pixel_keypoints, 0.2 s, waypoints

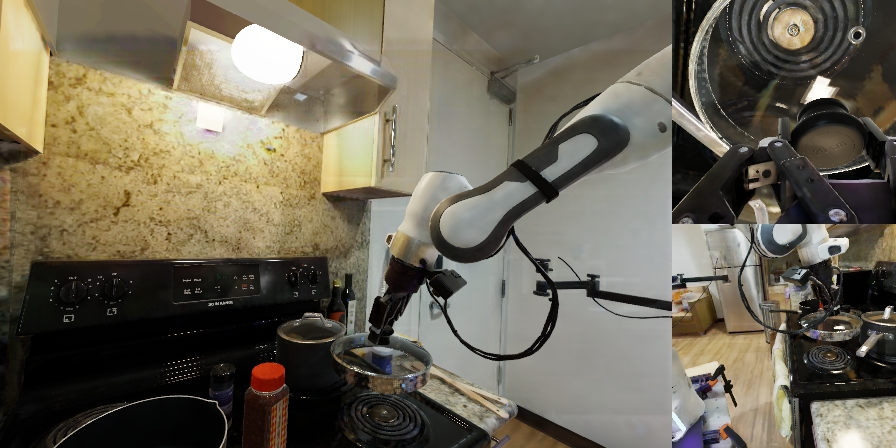R 91 228 589, -33 93 17, -56 -4 -83, 53. Camera 447, 5 -100 2

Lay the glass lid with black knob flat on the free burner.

R571614505553686477547693534
